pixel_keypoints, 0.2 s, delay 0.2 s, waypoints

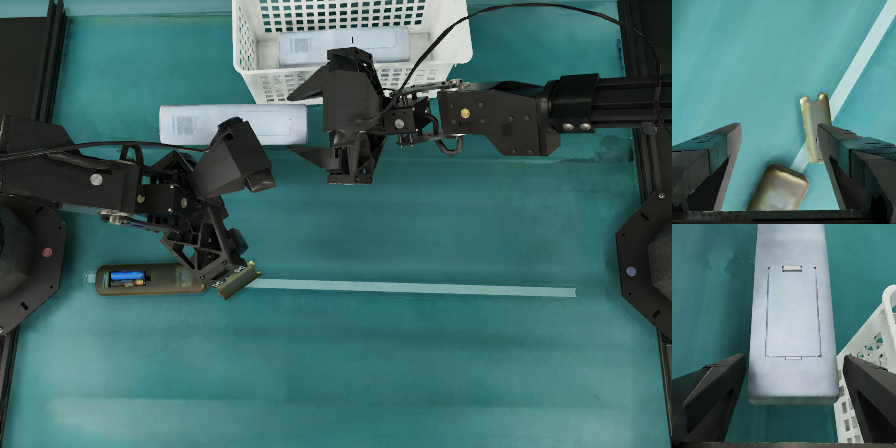R -50 -122 736, -85 -2 53, 0 -100 -4, 49. L -129 8 737, 33 18 93, 47 82 -32, 39. Camera 809, 0 -26 -96

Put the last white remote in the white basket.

R562295416471329440475259434 L340506517404564516382499516
